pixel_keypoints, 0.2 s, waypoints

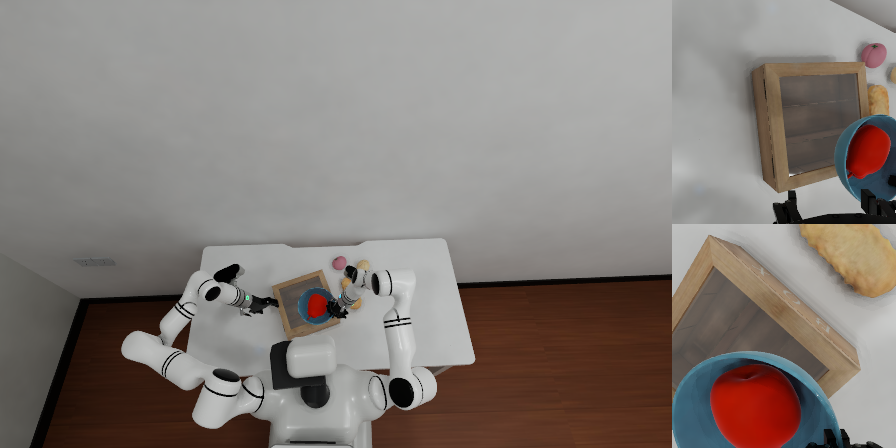R -14 358 1372, -34 56 76, 85 53 -1, 5. L -244 303 1260, 36 39 85, 90 -40 -19, 62. Camera 1523, 2 -52 -85

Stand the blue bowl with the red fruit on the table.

R511624493499640494502642494 L417615505445619506428631504
